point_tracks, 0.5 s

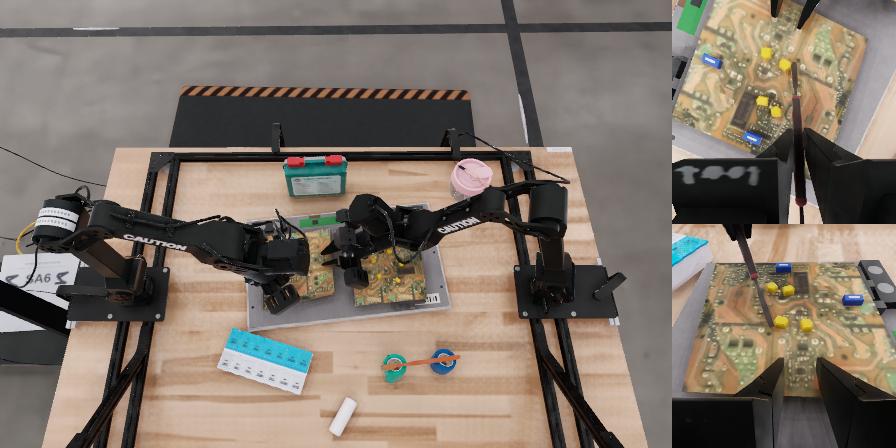R -21 78 1044, -80 33 50, -11 -90 42, 23. L -121 112 973, 25 28 93, 49 79 -37, 6. Camera 1027, -1 -42 -91
0: (370.6, 241.6, 0.983)
1: (327.9, 266.8, 1.035)
2: (325.9, 249.4, 1.053)
10: (256.0, 265.8, 0.862)
11: (282.1, 281.7, 0.968)
12: (276.6, 271.6, 0.978)

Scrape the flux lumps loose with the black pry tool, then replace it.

0: (370.5, 241.8, 0.984)
1: (328.5, 267.2, 1.037)
2: (326.6, 250.2, 1.055)
10: (249.6, 269.2, 0.832)
11: (276.6, 283.8, 0.940)
12: (272.3, 275.7, 0.947)
